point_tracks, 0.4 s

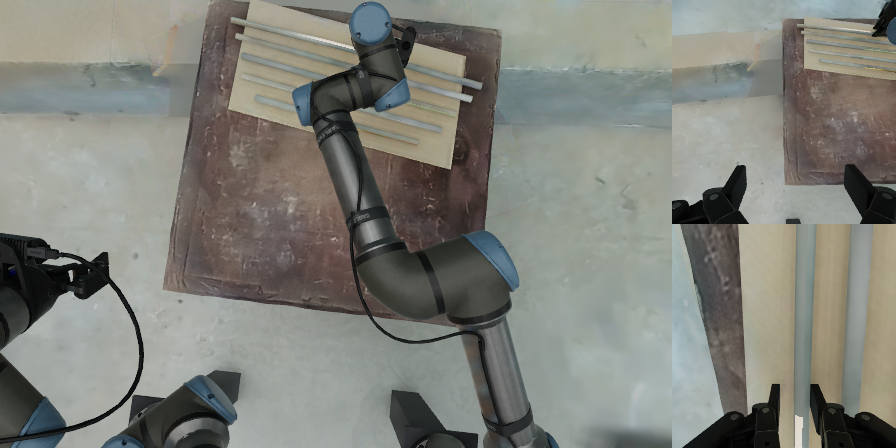R 84 -413 1259, 9 -14 99, -27 95 16, 30. L -398 46 813, 9 -35 93, 99 12 -5, 88. Camera 1231, -1 -12 -99
0: (370.0, 41.0, 1.141)
1: (374.1, 40.5, 1.255)
2: (368.2, 61.6, 1.263)
10: (28.2, 290.3, 0.701)
11: (111.6, 258.3, 0.810)
12: (44.2, 249.4, 0.816)

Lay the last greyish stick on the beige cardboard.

0: (370.4, 40.2, 1.139)
1: (374.4, 39.8, 1.253)
2: (368.5, 60.9, 1.261)
